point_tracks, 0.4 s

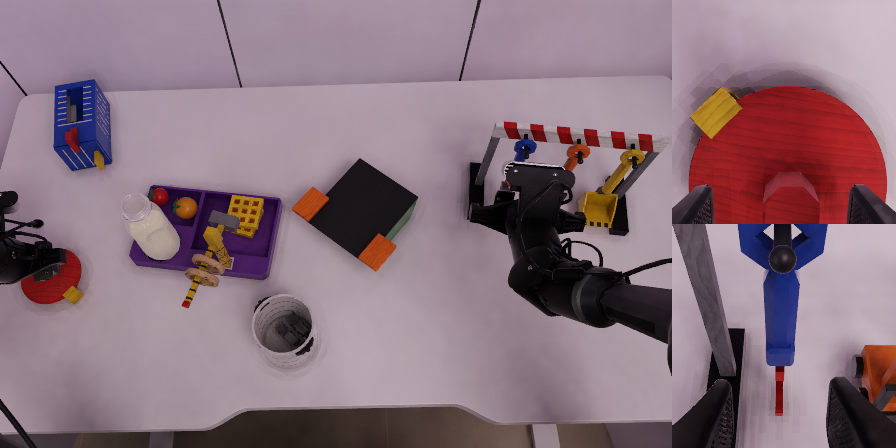R 258 -45 824, 13 -50 86, 99 11 -8, 34. L -444 65 863, 0 18 98, 99 -12 3, 49. Camera 850, -3 -44 -90
0: (532.5, 236.0, 0.721)
1: (499.3, 190.1, 0.826)
2: (538.4, 194.0, 0.821)
10: (-11.5, 257.5, 0.746)
11: (59.1, 264.9, 0.864)
12: (12.2, 270.7, 0.863)

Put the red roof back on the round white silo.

0: (532.6, 235.9, 0.721)
1: (499.1, 189.9, 0.826)
2: (538.7, 193.9, 0.821)
10: (-4.8, 258.7, 0.756)
11: (62.6, 265.9, 0.875)
12: (18.6, 271.0, 0.873)
